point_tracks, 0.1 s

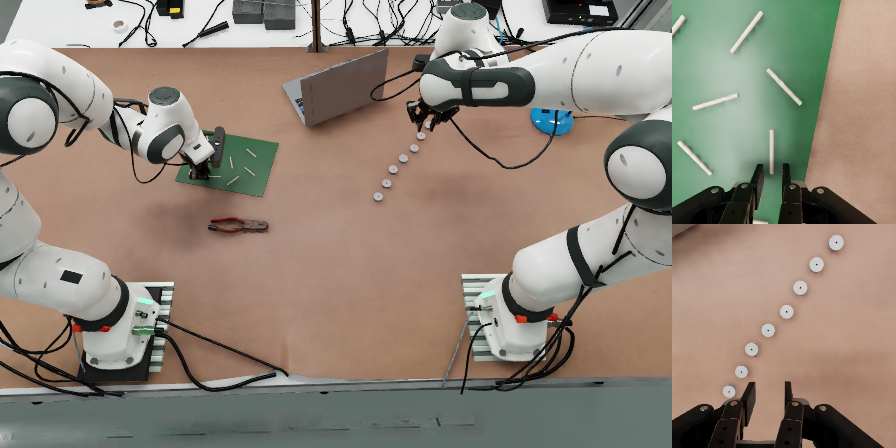R 249 -270 1058, -1 41 91, 100 0 2, 31. L -414 -159 1212, -2 41 91, -3 91 -41, 21. Camera 1076, 2 -40 -91
0: (436.8, 95.9, 0.948)
1: (416.5, 126.7, 1.058)
2: (435.0, 126.7, 1.058)
10: (193.4, 152.1, 1.103)
11: (204.5, 179.7, 1.204)
12: (206.7, 168.5, 1.221)

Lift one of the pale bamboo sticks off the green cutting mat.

0: (436.8, 95.8, 0.948)
1: (416.5, 126.7, 1.058)
2: (435.0, 126.7, 1.058)
10: (193.5, 152.3, 1.107)
11: (204.5, 179.7, 1.209)
12: (206.7, 168.7, 1.225)
